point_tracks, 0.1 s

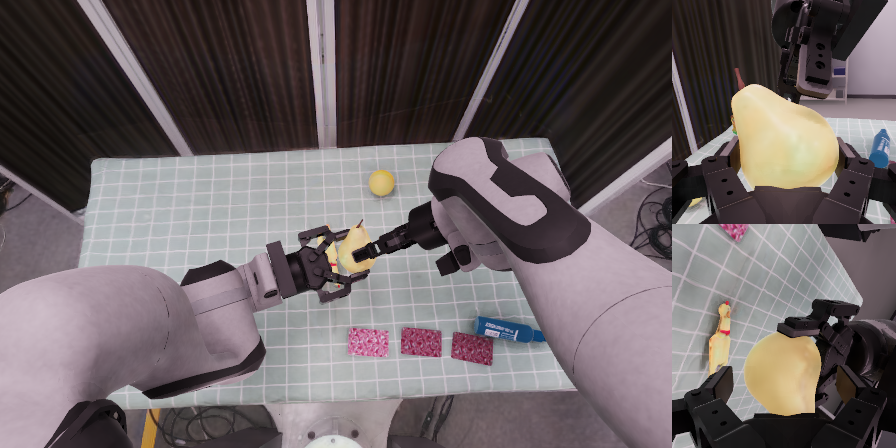R 61 48 748, -73 35 58, -56 18 -81, 85. L 37 56 767, 94 -29 20, 34 90 -29, 69. Camera 915, -1 -38 -92
0: (426.3, 227.4, 0.678)
1: (383.0, 244.2, 0.790)
2: (354.8, 257.3, 0.705)
10: (294.6, 273.7, 0.744)
11: (364.3, 275.9, 0.754)
12: (347.8, 232.3, 0.780)

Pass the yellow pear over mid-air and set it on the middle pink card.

0: (418.5, 230.0, 0.689)
1: (377.3, 244.7, 0.803)
2: (348.3, 258.6, 0.719)
10: (294.6, 273.6, 0.744)
11: (360.5, 265.9, 0.760)
12: (351.4, 241.8, 0.774)
